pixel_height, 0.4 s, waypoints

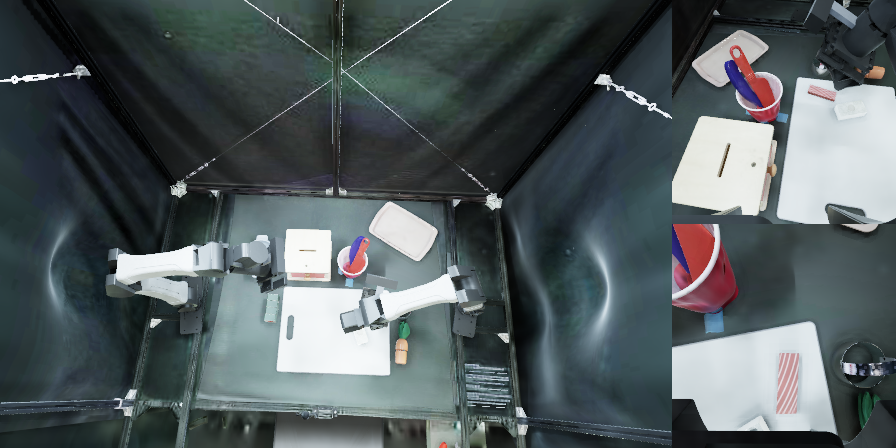R 123 1305 228, 10 91 39, 97 -1 -23, 45. L -150 1154 325, 73 68 10, 12 2 -99, 74. Camera 1398, 1 92 38, 100 -1 0

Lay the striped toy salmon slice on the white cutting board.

R374316100500503500500 L282274244
